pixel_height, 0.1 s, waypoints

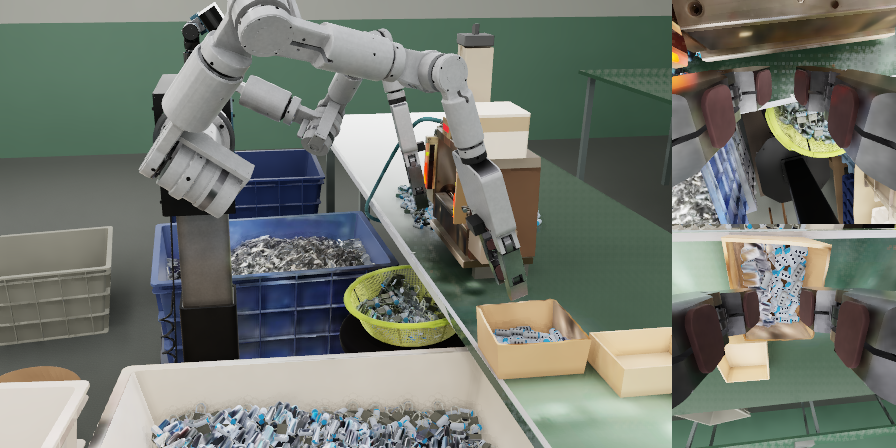R 340 605 1308, 33 93 12, -15 -8 99, 53. L 234 640 1906, 25 96 -14, -5 -13 -99, 36. Camera 769, 0 34 94, 100 0 0

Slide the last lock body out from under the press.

R507279177501500499501 L422205128500502500504
